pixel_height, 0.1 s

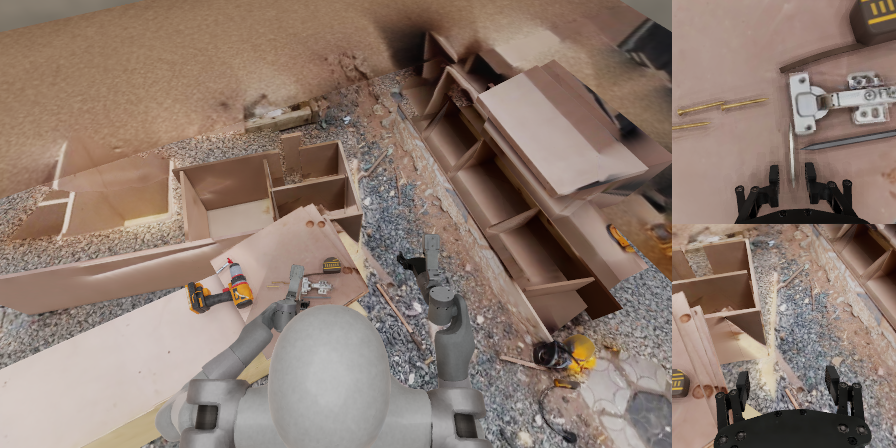R 262 1001 464, -6 56 83, 100 -2 8, 70. L -125 1244 383, 4 89 46, 99 1 -11, 25. Camera 1272, 1 87 50, 100 -1 0

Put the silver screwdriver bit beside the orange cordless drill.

L298302018500500500501
